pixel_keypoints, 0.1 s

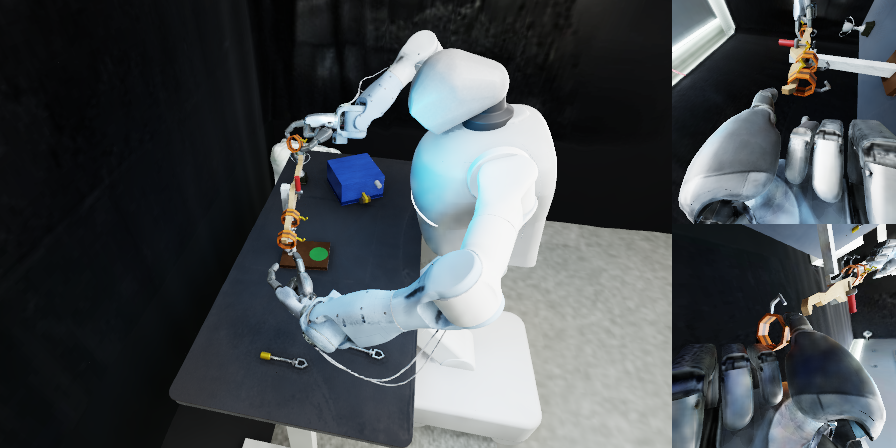R -132 -268 1310, -64 77 5, 75 64 -16, 49, tips -58 -64 200, -56 -124 201, -27 -76 98, -7 -80 92, 11 -87 83. L -122 101 1016, -5 -82 58, -70 44 56, 63, tips -56 61 200, -56 135 200, -22 76 100, -3 78 94, 16 85 83. Camera 973, 0 -74 -67

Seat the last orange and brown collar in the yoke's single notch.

R485341494459380491465385500 L453622500443568502465547498t500500500i500499500
